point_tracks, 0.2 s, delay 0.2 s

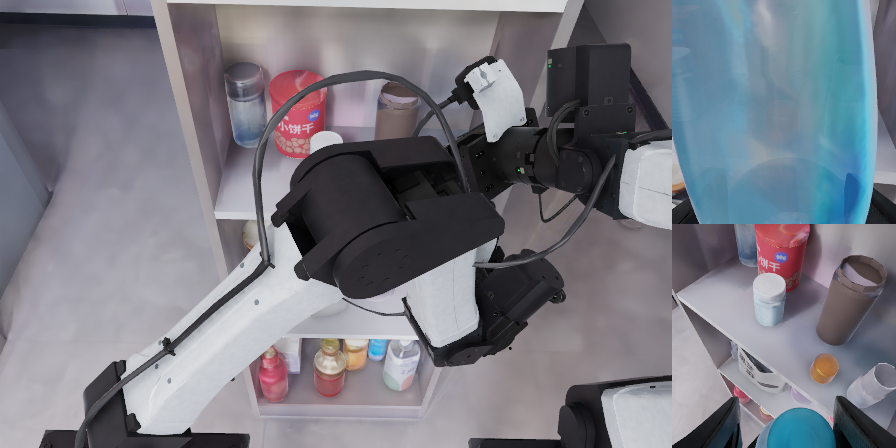R 137 -86 638, -50 -16 85, 79 -49 37, 47. L 147 7 748, -14 -64 75, 99 -8 12, 58. Camera 283, 2 -65 -76
0: (534.4, 156.8, 0.536)
1: (431.7, 163.8, 0.626)
2: (471.6, 138.9, 0.650)
10: (470.0, 293.2, 0.658)
11: (469.0, 227.0, 0.753)
12: (414.4, 231.4, 0.744)

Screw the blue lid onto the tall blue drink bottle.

0: (541.8, 162.0, 0.527)
1: (439.7, 170.3, 0.621)
2: (481.2, 144.7, 0.644)
10: (470.0, 293.3, 0.658)
11: (460.6, 226.5, 0.751)
12: (419.7, 230.3, 0.743)
